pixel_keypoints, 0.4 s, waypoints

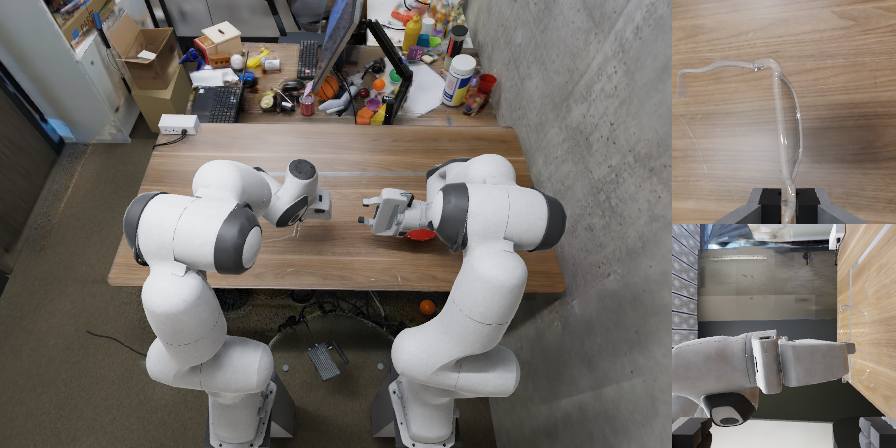R 82 -36 1144, -100 -5 -8, -9 52 85, 78. L -120 -19 1231, -13 42 90, 99 8 10, 7. Camera 1176, 1 -53 -85

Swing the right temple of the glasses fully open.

R568485500531469503525494497 L476485567464509555460507552
